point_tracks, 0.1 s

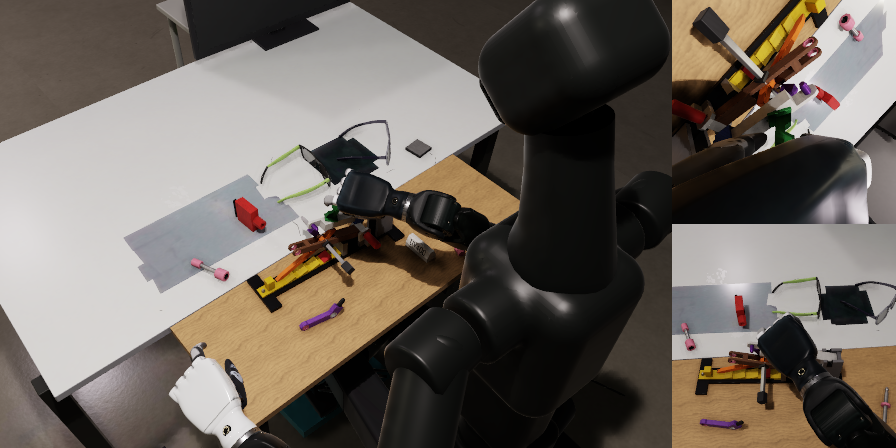R 1 -32 1258, -51 29 81, -84 -37 -40, 32, tips -31 83 170, -32 136 177, -33 99 117, -52 101 114, -69 103 109. L -192 208 1016, -13 -31 94, -73 -61 -31, 39, tips -8 83 174, -7 140 185, 6 98 122, 25 101 123, 44 103 122. Camera 1054, 0 -68 -74
0: (370.1, 187.6, 1.161)
1: (347.3, 212.9, 1.269)
2: (325.2, 202.9, 1.248)
3: (-0.031, 0.083, 0.170)
4: (-0.032, 0.136, 0.177)
5: (-0.033, 0.099, 0.117)
6: (-0.052, 0.101, 0.114)
7: (-0.069, 0.103, 0.109)
10: (211.6, 397.3, 0.903)
11: (200.6, 344.4, 1.007)
12: (229.7, 364.8, 1.025)
13: (-0.008, 0.083, 0.174)
14: (-0.007, 0.140, 0.185)
15: (0.006, 0.098, 0.122)
16: (0.025, 0.101, 0.123)
17: (0.044, 0.103, 0.122)

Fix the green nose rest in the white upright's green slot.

0: (370.1, 187.7, 1.162)
1: (347.6, 213.0, 1.269)
2: (325.0, 202.8, 1.248)
10: (211.6, 397.2, 0.903)
11: (199.8, 343.7, 1.007)
12: (230.4, 365.2, 1.026)
